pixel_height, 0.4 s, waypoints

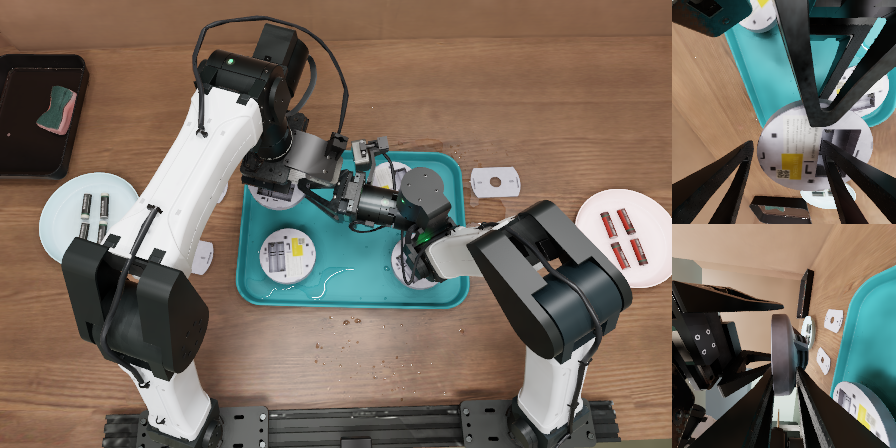R -53 659 288, -97 2 24, 5 99 11, 23. L -89 644 321, 3 99 13, -26 13 -96, 68. Camera 809, -1 94 33, 100 1 0

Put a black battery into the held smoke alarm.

R305189148501501500477 L276161187499496499501
